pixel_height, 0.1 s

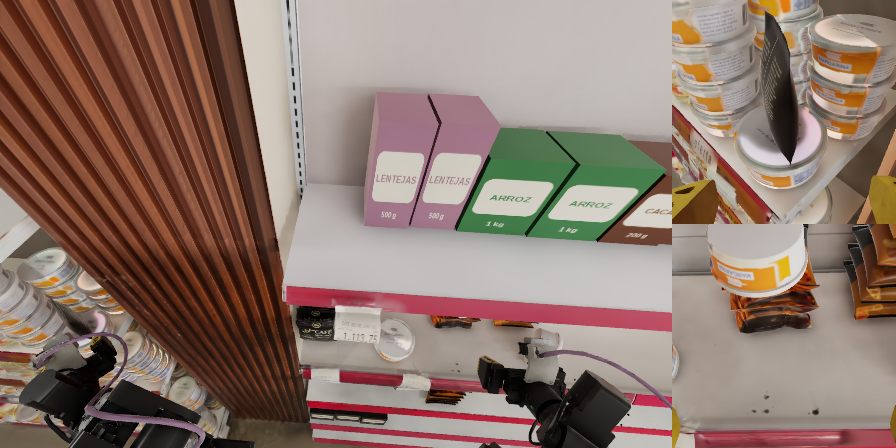R 398 641 219, 5 57 82, 100 0 -6, 94. L -591 701 256, -66 25 71, 73 1 68, 67. Camera 852, 2 71 71, 100 -3 0

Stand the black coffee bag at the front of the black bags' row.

L072351159506499506499
